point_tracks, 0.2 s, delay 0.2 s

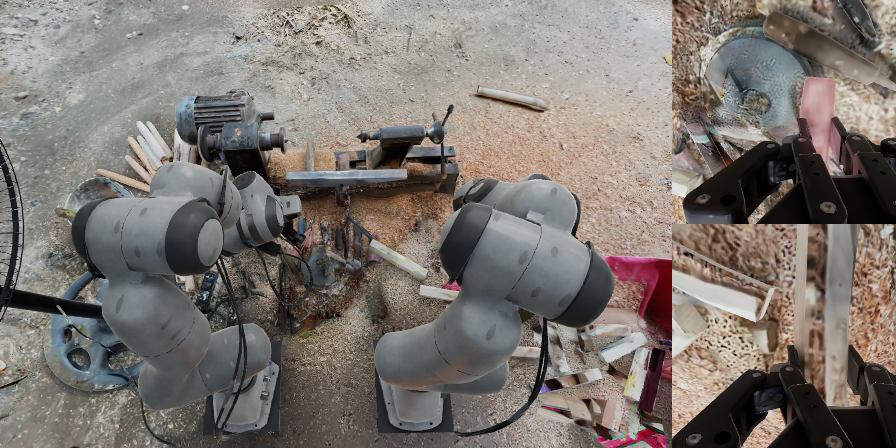R 457 20 1161, 3 29 96, -99 -14 7, 38. L -122 65 1219, 30 50 81, -80 -33 50, 20. Camera 1245, -1 -38 -92
0: (503.4, 218.2, 1.046)
1: (497.7, 231.9, 1.159)
2: (478.3, 229.2, 1.163)
10: (281.4, 225.6, 1.122)
11: (292.5, 242.4, 1.229)
12: (302.0, 246.9, 1.209)

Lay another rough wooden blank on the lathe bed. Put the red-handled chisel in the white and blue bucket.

0: (502.4, 206.5, 0.999)
1: (488.9, 221.5, 1.113)
2: (481.9, 220.5, 1.114)
10: (263.8, 221.8, 1.085)
11: (278.0, 241.3, 1.187)
12: (282.9, 243.4, 1.178)
